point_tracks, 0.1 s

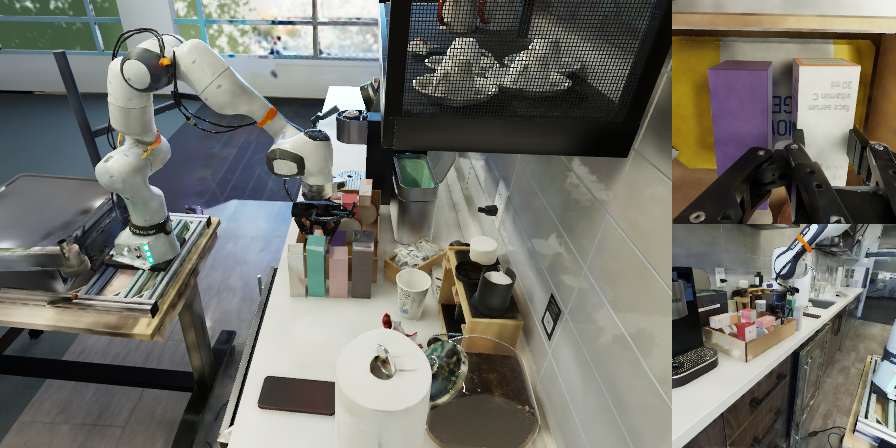R -52 53 1338, 0 83 55, -100 -5 8, 35. Camera 862, 0 -83 -55
0: (317.9, 207.7, 1.271)
1: (327.8, 242.1, 1.335)
2: (309.7, 241.0, 1.340)

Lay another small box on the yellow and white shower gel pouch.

0: (317.6, 207.6, 1.273)
1: (329.3, 242.1, 1.337)
2: (307.6, 240.7, 1.343)
